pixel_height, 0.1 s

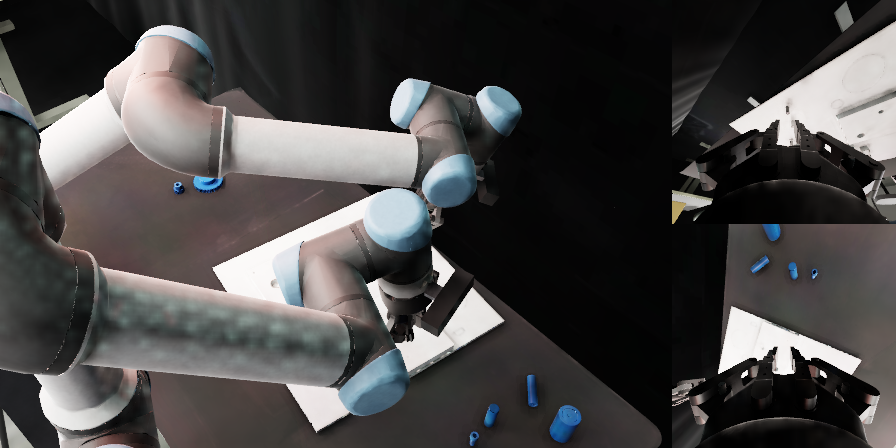R 115 831 555, 15 98 14, -59 20 -78, 20. L 148 890 826, -37 93 2, -5 0 -100, 24. Camera 967, 0 74 68, 100 0 0

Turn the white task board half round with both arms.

R367317112502515513499 L415221077500500500500
